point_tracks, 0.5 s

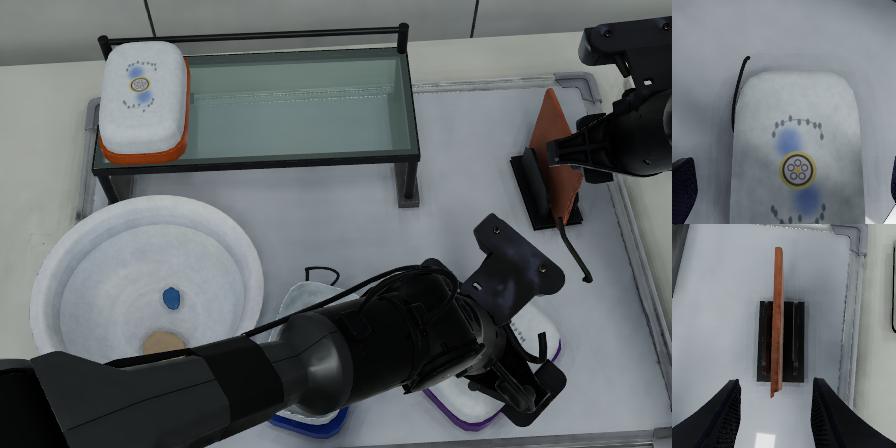R 235 -66 702, -8 3 100, 99 -15 9, 35. L 137 102 700, 38 17 91, 67 62 -40, 100. Camera 729, -1 -52 -85
0: (669.3, 129.6, 0.583)
1: (571.3, 154.0, 0.700)
2: (630.8, 145.3, 0.705)
10: (458.5, 334.2, 0.591)
11: (544.5, 387.6, 0.676)
12: (442.4, 294.7, 0.723)

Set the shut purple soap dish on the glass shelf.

0: (669.4, 129.6, 0.583)
1: (570.8, 154.1, 0.700)
2: (631.3, 145.2, 0.705)
10: (456.6, 352.0, 0.624)
11: (538.2, 401.7, 0.709)
12: (442.6, 310.1, 0.757)
